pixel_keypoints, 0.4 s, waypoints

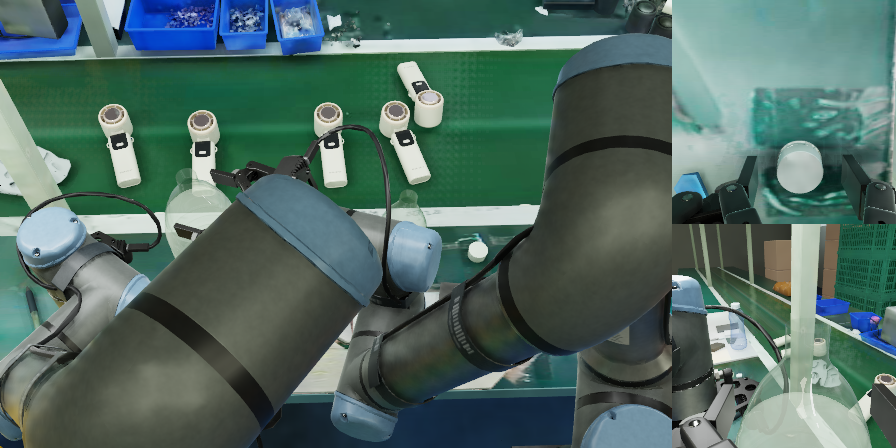R -183 -29 880, -91 -23 34, 38 -76 52, 88. L -333 189 1046, 0 57 82, 100 -2 2, 58. Camera 985, 0 -57 -82

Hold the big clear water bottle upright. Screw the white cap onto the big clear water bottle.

R439497503345493515370439489 L262630500296683500273684500
